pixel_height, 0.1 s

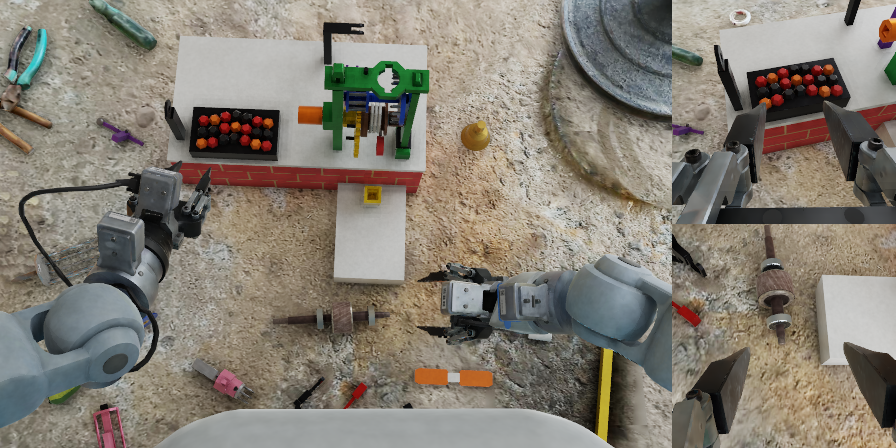R 123 1065 168, -62 77 12, 2 -13 99, 63. L -187 940 325, 19 58 79, 97 -1 -23, 38. Camera 1201, 0 97 26, 100 0 0

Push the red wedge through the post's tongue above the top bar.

R413316124499482496501 L189182249500490498501
